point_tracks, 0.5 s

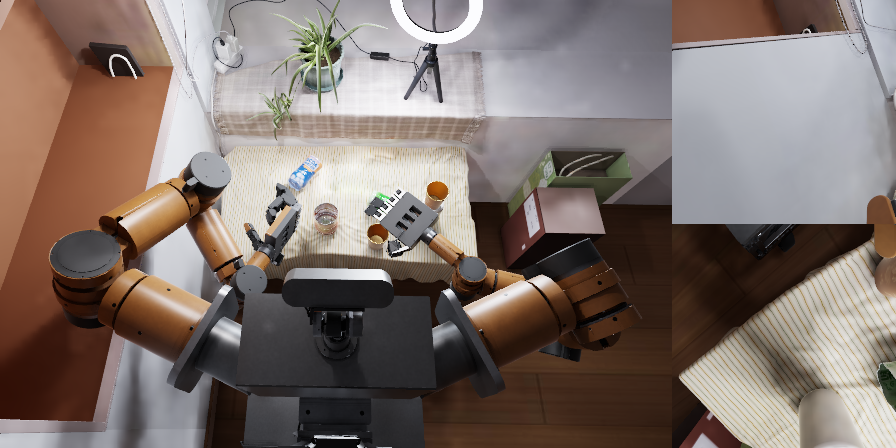R 171 21 1390, 5 36 93, 16 92 -36, 107, tips -94 -61 159, -146 -173 147, -122 -195 144, -37 -90 43, -19 -109 34. L -241 -33 1338, -83 -38 40, 43 -90 3, 116, tips -96 58 161, -153 181 143, -127 202 140, -37 90 41, -19 109 33. Camera 1391, 1 -42 -91
0: (392.5, 216.7, 1.278)
1: (385.7, 212.5, 1.413)
2: (393.9, 249.6, 1.367)
3: (-0.094, -0.061, 0.159)
4: (-0.146, -0.173, 0.147)
5: (-0.122, -0.195, 0.144)
6: (-0.037, -0.090, 0.043)
7: (-0.019, -0.109, 0.034)
10: (288.3, 228.4, 1.291)
11: (266.9, 193.0, 1.340)
12: (247.6, 233.3, 1.337)
13: (-0.096, 0.058, 0.161)
14: (-0.153, 0.181, 0.143)
15: (-0.127, 0.202, 0.140)
16: (-0.037, 0.090, 0.041)
17: (-0.019, 0.109, 0.033)

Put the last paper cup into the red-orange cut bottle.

0: (390.1, 215.3, 1.281)
1: (382.3, 214.2, 1.416)
2: (389.6, 250.4, 1.363)
10: (282.5, 227.7, 1.288)
11: (258.6, 193.8, 1.335)
12: (241.5, 235.0, 1.329)
13: (-0.095, 0.058, 0.161)
14: (-0.153, 0.182, 0.143)
15: (-0.128, 0.202, 0.140)
17: (-0.019, 0.109, 0.034)
